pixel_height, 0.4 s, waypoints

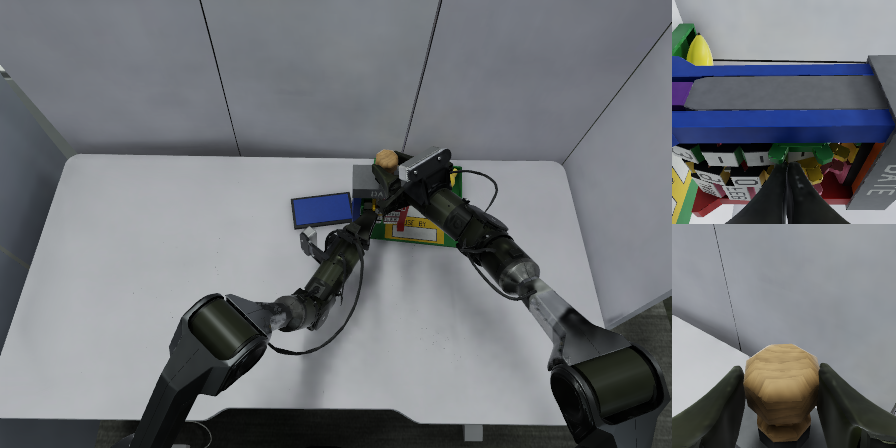R 103 689 475, -56 27 78, 81 -1 59, 38. L 81 814 439, 53 0 85, 0 -100 0, 0. Camera 952, 2 89 46, 100 -2 0

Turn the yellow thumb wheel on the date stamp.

R387164265501499502462 L370214145501499499500
